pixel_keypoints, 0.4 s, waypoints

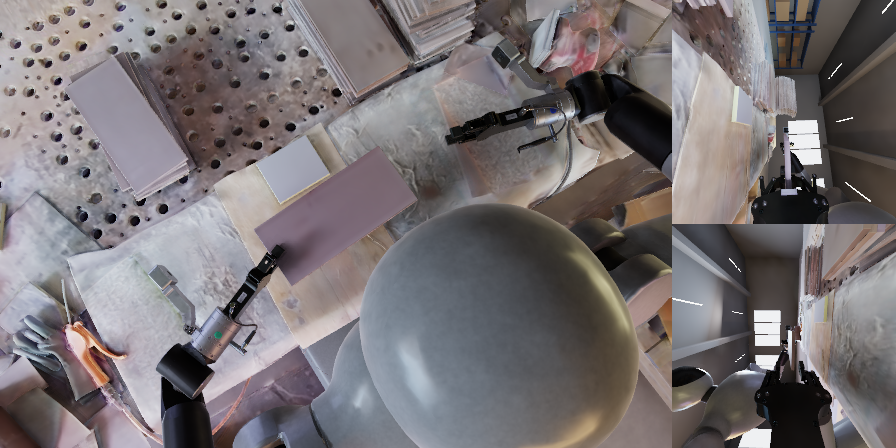R 218 -161 931, -96 27 -5, -1 15 99, 34. L -103 52 916, 60 -79 12, -1 -16 -99, 10. Camera 1100, 0 -16 -99

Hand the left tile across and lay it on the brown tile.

R635391507576418509572428503 L401625500441542505442544495
